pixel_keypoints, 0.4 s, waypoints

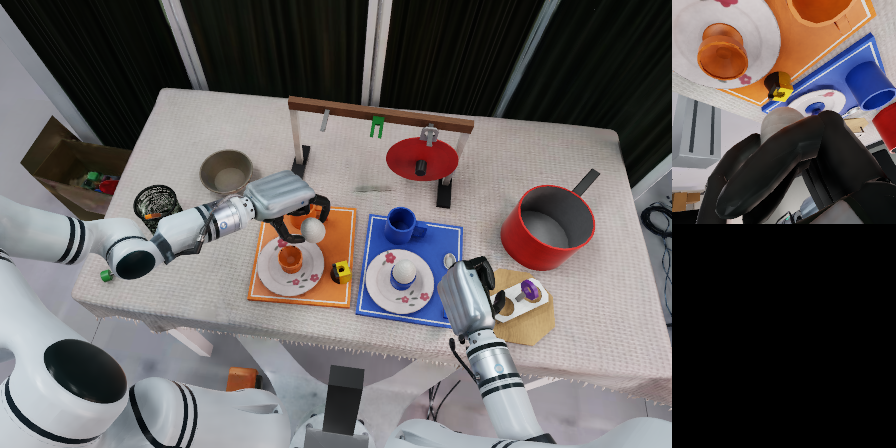R 257 96 730, 53 0 85, -58 -73 37, 56, tips -26 92 124, -40 138 137, -37 79 86, -44 88 62, -63 86 55. L -45 9 779, 52 65 55, 72 -68 13, 41, tips 6 91 119, 25 125 143, 24 83 82, 40 84 70, 57 81 61. Camera 834, 0 -47 -88

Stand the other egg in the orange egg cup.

R640587510668616510643564510t500501499i500500500r500500500l500500500 L429452522465521522456530526t500500500i500499500m500500500
